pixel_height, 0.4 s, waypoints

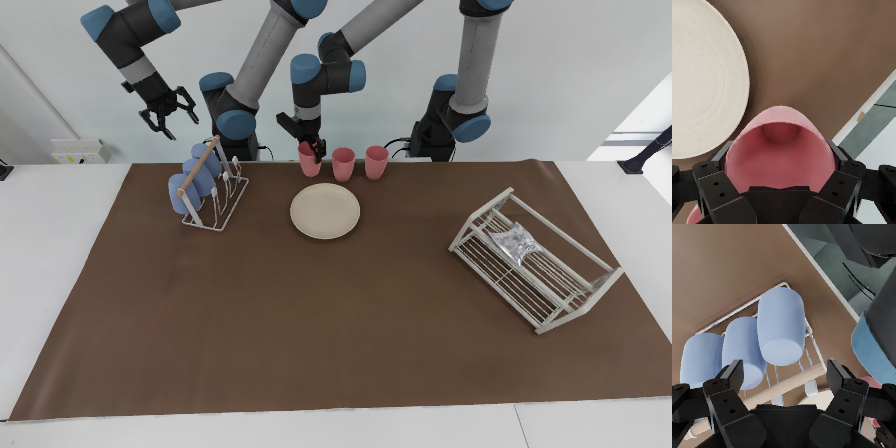R -433 576 727, 33 94 -12, 65 -14 75, 74. L -70 681 744, 0 100 -1, -64 0 77, 74. Camera 801, 2 82 57, 100 -2 0

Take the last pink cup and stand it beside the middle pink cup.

R185132213498498500500 L310155117500500500460
